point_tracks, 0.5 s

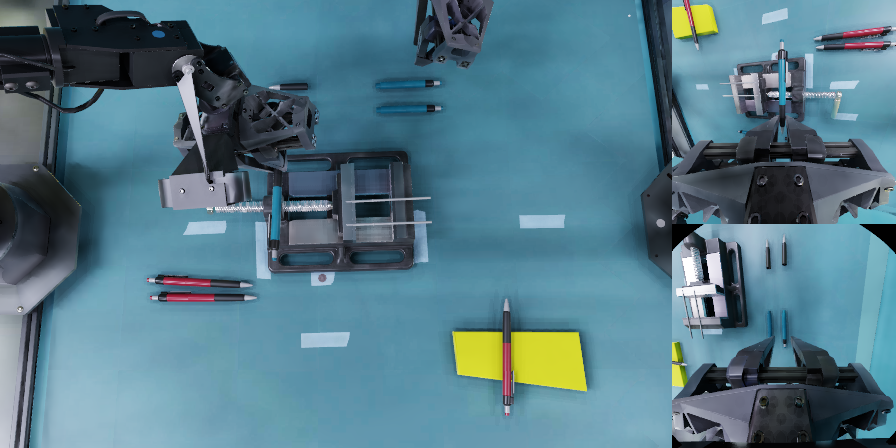R 112 -227 757, -30 37 88, 0 -92 39, 26. L -71 -70 693, 31 40 86, -95 5 32, 8. Camera 782, -4 -22 -98
0: (470.0, -21.9, 0.652)
1: (423.9, 61.5, 0.748)
2: (421.9, 32.7, 0.766)
10: (227.4, 107.0, 0.590)
11: (264.7, 165.8, 0.698)
12: (286.7, 163.8, 0.689)

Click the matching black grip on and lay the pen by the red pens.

0: (460.4, 21.2, 0.682)
1: (417.0, 85.4, 0.788)
2: (415.3, 53.7, 0.799)
10: (231.9, 188.0, 0.578)
11: (240.1, 233.5, 0.689)
12: (251.0, 245.0, 0.683)
